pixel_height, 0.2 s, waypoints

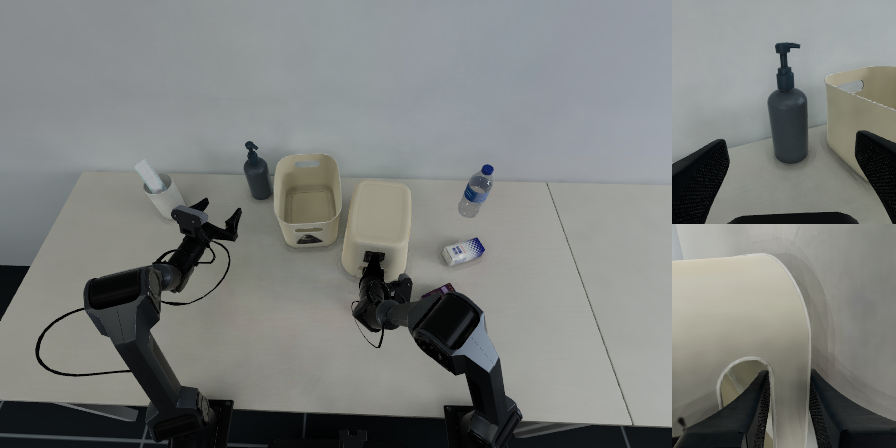R 94 922 453, 12 64 76, -9 77 -63, 27. L -308 792 580, 33 12 94, 94 1 -33, 91. Camera 952, -1 83 56, 100 1 0

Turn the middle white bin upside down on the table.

R373274030500499500499 L221208160501500500501
